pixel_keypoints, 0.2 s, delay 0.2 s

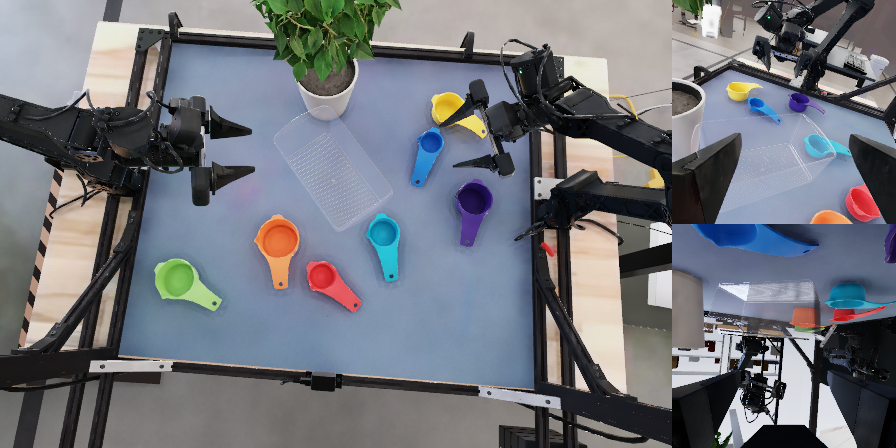R 222 -152 882, -90 32 30, 29 95 -13, 78. L -152 -124 777, 96 -3 28, 16 88 -44, 74. Camera 973, 1 -22 -98

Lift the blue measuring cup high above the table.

R654301516592343540623393550 L372391402449437464439367450
